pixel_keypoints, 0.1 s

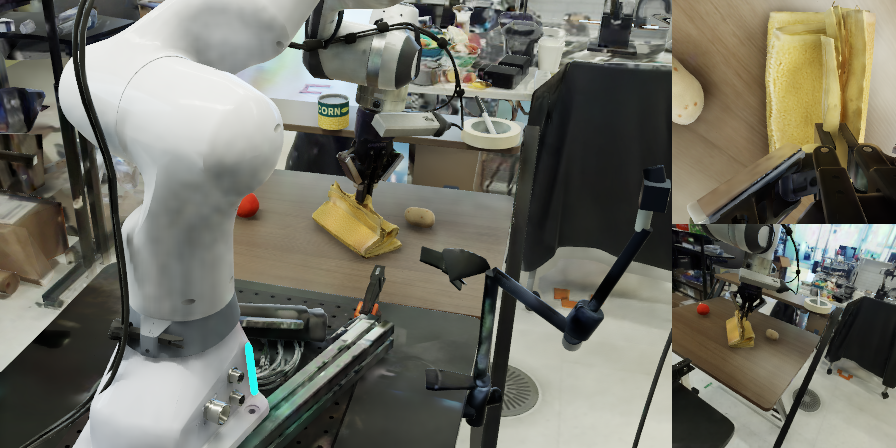R 51 -52 1461, -15 91 39, -83 10 -55, 9. Camera 732, 0 -88 -48

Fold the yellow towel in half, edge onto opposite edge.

R547365511540456509531458512
